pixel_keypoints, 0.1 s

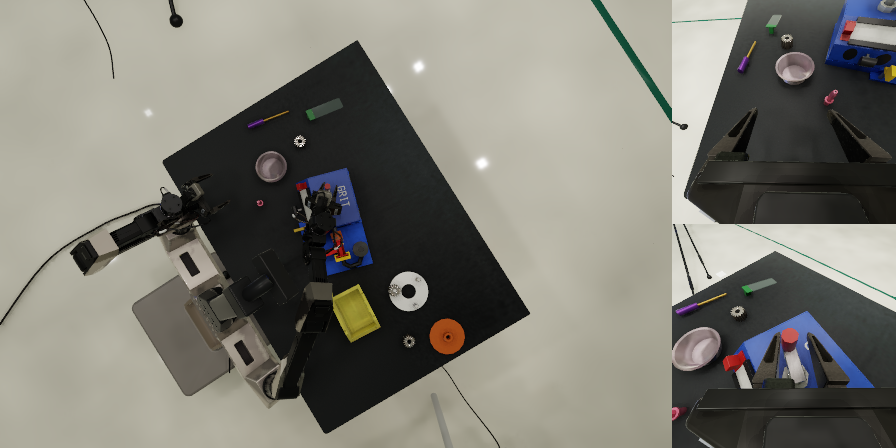R -23 -120 1317, 24 -85 47, 96 26 -2, 38. L -393 -118 1337, 72 -48 50, 55 84 0, 101. Camera 1459, 0 -6 -100

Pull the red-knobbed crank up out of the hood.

R484491499484442499501449499
